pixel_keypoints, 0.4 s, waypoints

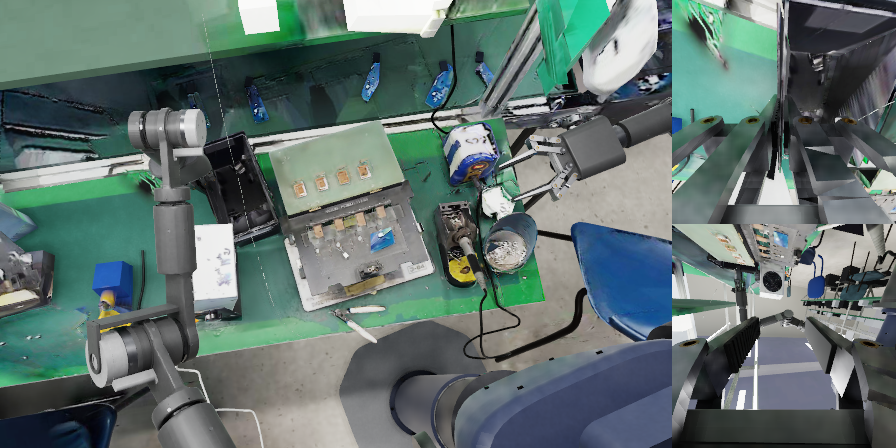R 302 -72 983, -92 39 0, 38 91 -13, 52. L -270 -77 1169, 6 19 98, 91 -41 2, 4. Camera 1226, 0 -26 -97

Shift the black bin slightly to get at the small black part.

R736399500663408500682468499 L351427498379442499359457498
